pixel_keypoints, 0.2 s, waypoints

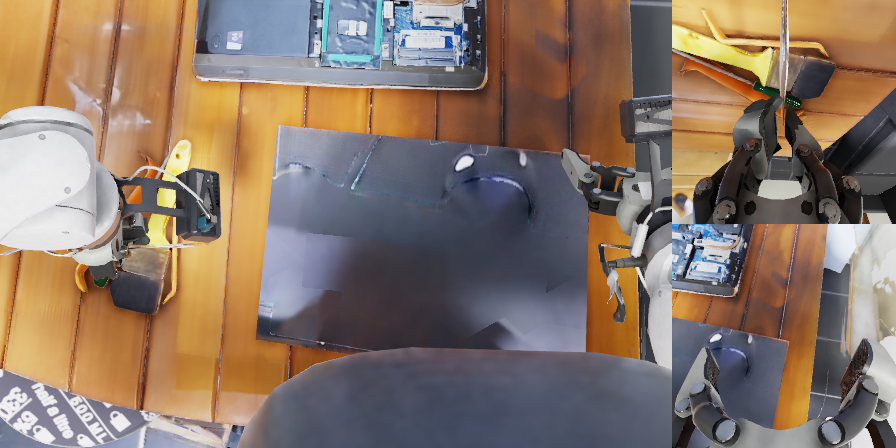R 293 -80 844, -7 -67 73, 99 -11 0, 121. L -230 25 892, -1 24 97, 8 97 -24, 2. Camera 953, 0 -23 -97

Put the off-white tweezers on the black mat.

L260497498290548499290524497
